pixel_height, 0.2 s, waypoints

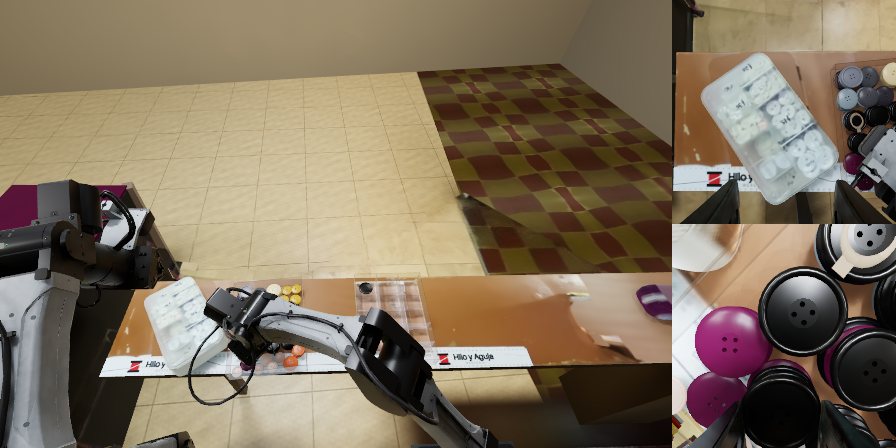R -182 777 288, -20 97 15, 59 0 81, 36. L -337 511 322, -2 89 46, 100 1 3, 43. Camera 815, 1 76 65, 100 -1 0

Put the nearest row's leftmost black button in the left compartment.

R253339074503501506497 L146272305500500500499
